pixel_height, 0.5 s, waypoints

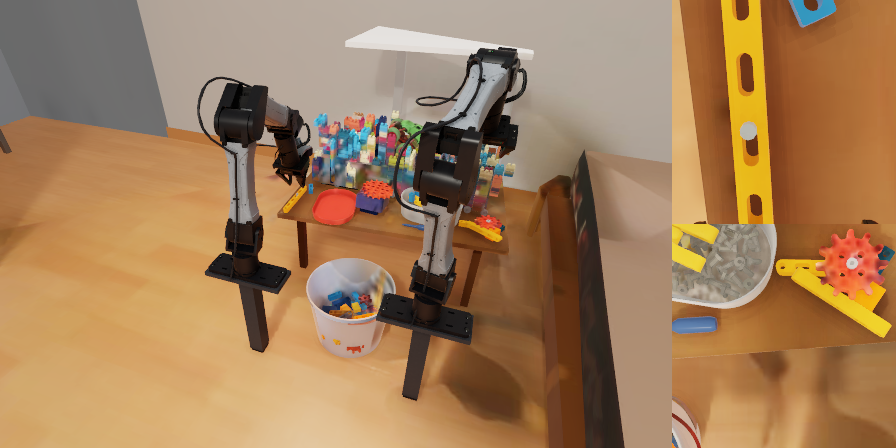R 338 395 877, 16 88 45, 94 0 -34, 98. L -129 628 1139, 12 96 24, 93 -3 -37, 44. Camera 998, 0 57 82, 100 0 0

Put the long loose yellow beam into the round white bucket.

R478149603500500500500 L295196310498496503501
